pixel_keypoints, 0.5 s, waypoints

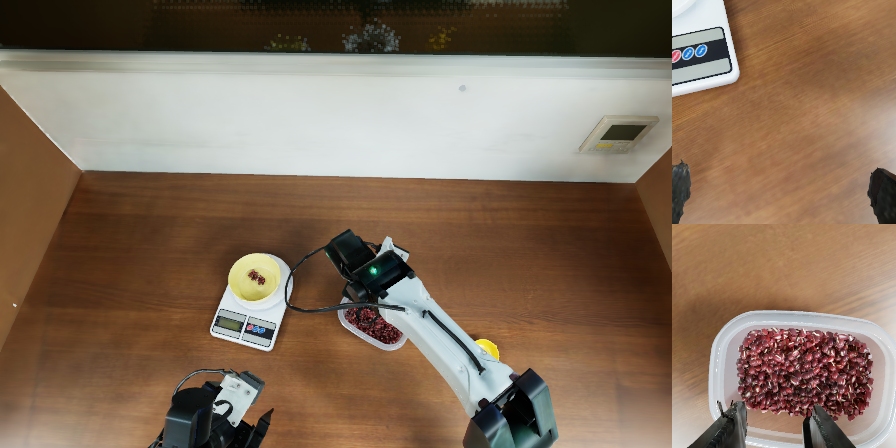R 78 141 818, 13 22 97, 88 43 -21, 24. L -162 328 741, 33 -9 94, 87 43 -26, 90. Camera 941, 0 -50 -87

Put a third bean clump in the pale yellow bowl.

R555613561547613552565635545 L373821500439789499389739501
